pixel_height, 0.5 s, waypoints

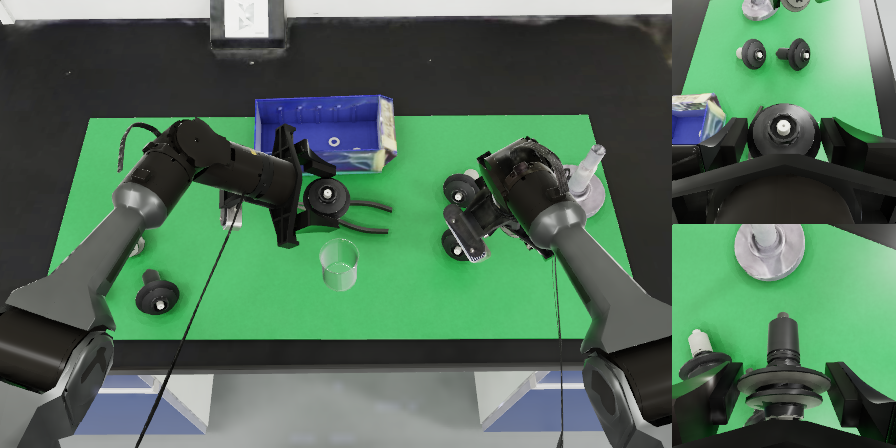R 252 728 428, 28 92 28, 45 13 -88, 64. L -20 668 424, 71 68 16, 4 18 -98, 65. Camera 849, -1 87 50, 100 1 0

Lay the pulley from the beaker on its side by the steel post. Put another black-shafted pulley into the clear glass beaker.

R537212119499494482459 L337198197490497490459
